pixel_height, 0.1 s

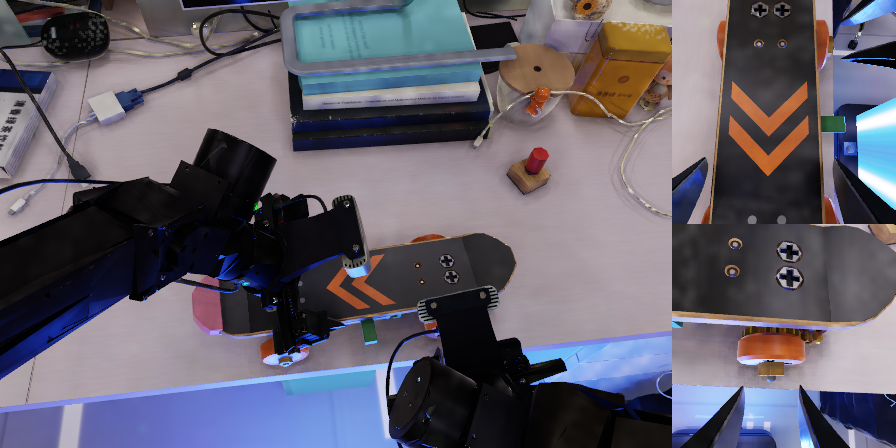R 135 560 158, 3 74 67, 97 -19 17, 35. L -10 520 220, 60 79 10, 16 0 -99, 87. Camera 605, 0 87 49, 100 0 0

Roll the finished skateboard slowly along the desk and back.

R458349039499501500499 L332286076500500500501
